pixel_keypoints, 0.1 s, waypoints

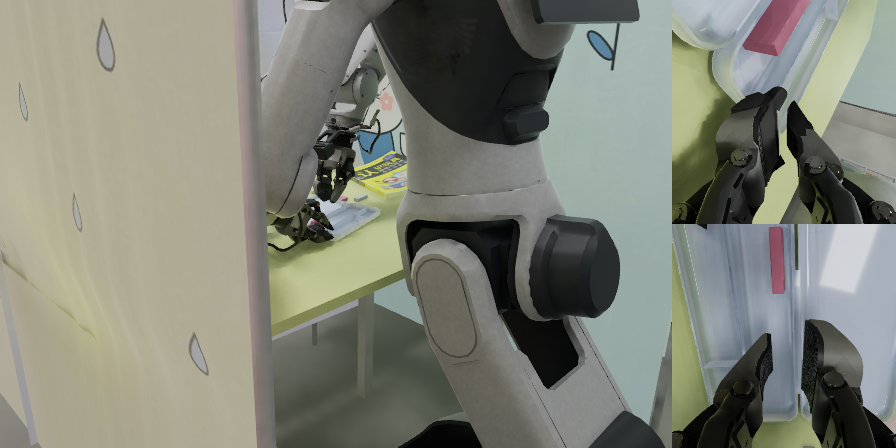R -16 -55 1389, -19 98 4, -83 -18 52, 19. L -17 9 1302, 69 27 66, 42 -90 -7, 0. Camera 484, 0 -94 -35

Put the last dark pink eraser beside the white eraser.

R499384488495468489482465487 L447483499494500499488518499
